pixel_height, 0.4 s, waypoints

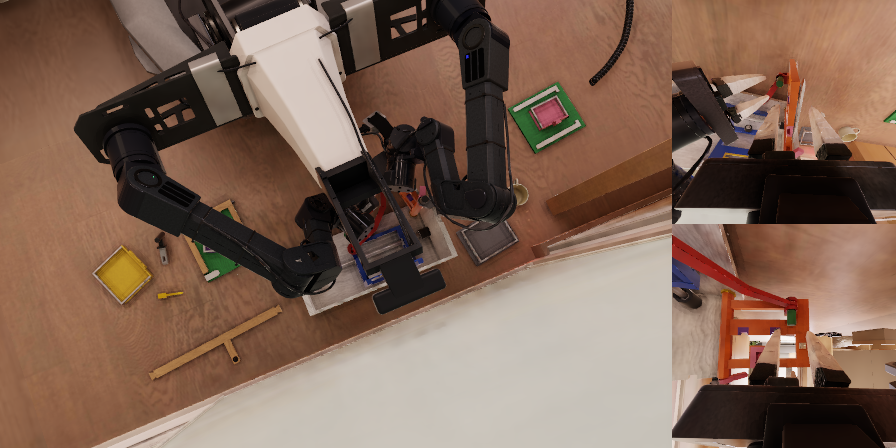R 94 1383 305, 58 68 45, -59 -2 80, 31. L 140 1325 336, 1 100 -1, 82 0 57, 34. Camera 1494, 0 99 15, 100 0 0

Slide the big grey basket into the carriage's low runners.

R373182111500500500501 L396161189500500501501
